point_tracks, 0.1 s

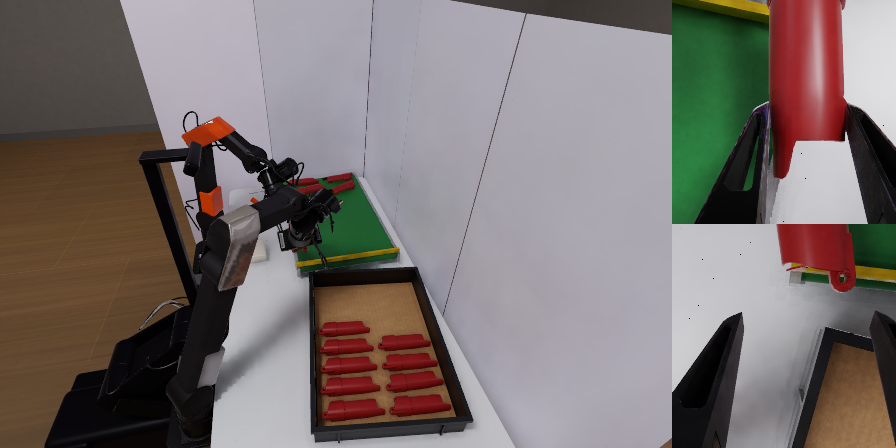R -103 59 965, -16 33 93, 95 -20 24, 57. L -146 21 1087, 34 93 -13, -89 28 -35, 36. Camera 781, 0 -81 -59
0: (301.6, 232.1, 0.853)
1: (284.6, 248.7, 0.956)
2: (312.1, 242.8, 0.974)
10: (276.2, 194.8, 1.102)
11: (280.0, 233.3, 1.077)
12: (297.0, 228.2, 1.097)

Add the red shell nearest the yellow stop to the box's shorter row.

0: (299.9, 230.6, 0.872)
1: (281.0, 248.1, 0.969)
2: (307.8, 241.4, 0.993)
10: (276.3, 196.3, 1.095)
11: (282.8, 234.0, 1.074)
12: (289.1, 232.5, 1.080)
